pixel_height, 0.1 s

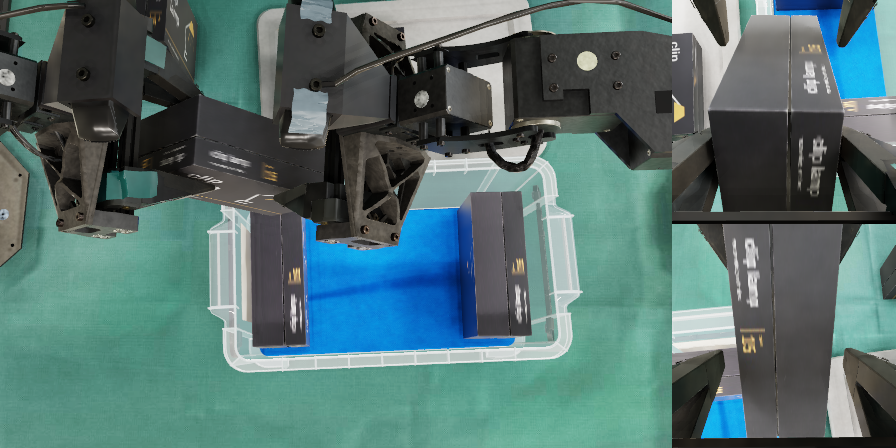R -41 507 151, -72 70 3, 5 1 100, 64. L -105 508 154, 71 71 -2, -2 -1 -100, 52. Camera 790, -1 98 18, 100 1 0

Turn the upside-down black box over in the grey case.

R275152275500500501501 L203149281500500500459
